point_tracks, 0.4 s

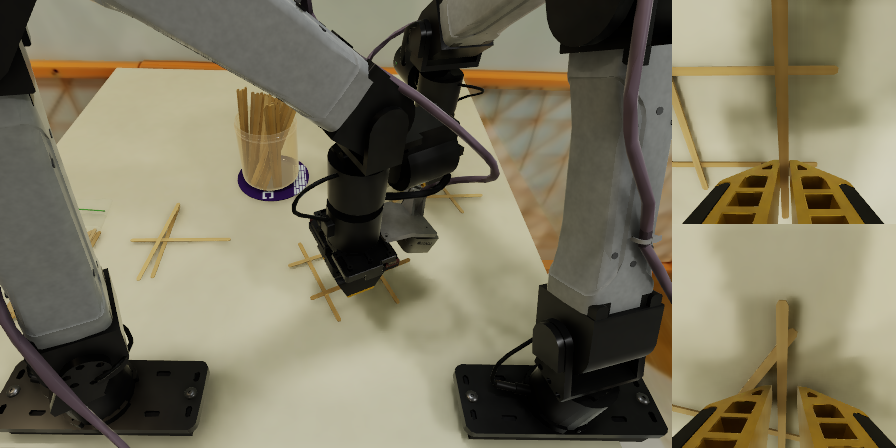R 136 -66 678, -1 70 72, -61 -58 55, 15. L 17 69 509, -2 68 73, 41 67 -61, 4. Camera 454, 3 -69 -72
0: (432.6, 119.4, 0.592)
1: (427.0, 189.5, 0.668)
2: (411.8, 178.4, 0.687)
10: (354.6, 211.0, 0.421)
11: (354.0, 287.4, 0.501)
12: (345.4, 272.6, 0.516)

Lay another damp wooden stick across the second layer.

0: (432.3, 121.5, 0.593)
1: (427.0, 191.2, 0.669)
2: (411.8, 180.1, 0.689)
10: (351.1, 216.8, 0.425)
11: (348.9, 292.1, 0.505)
12: (341.7, 279.2, 0.518)
